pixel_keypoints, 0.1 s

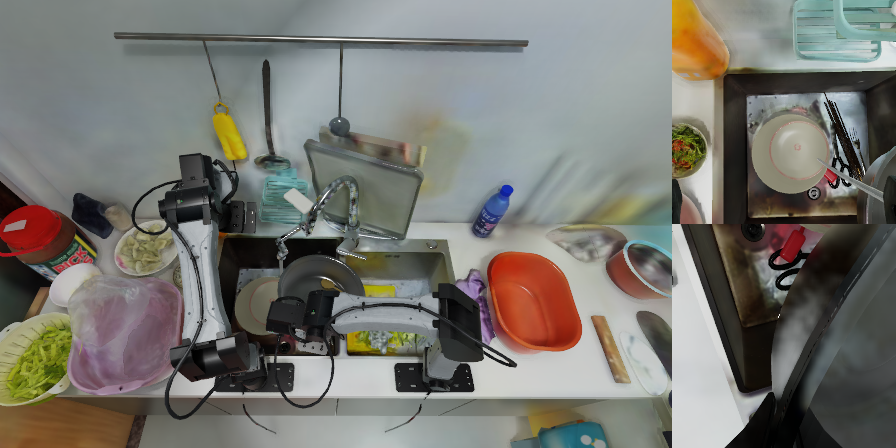R -50 265 866, -7 36 93, 18 -91 36, 8. L -245 -10 812, -1 8 100, 100 2 1, 98. Camera 1178, 2 -56 -83

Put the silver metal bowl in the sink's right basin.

R501657479497666486499653481 L377485500
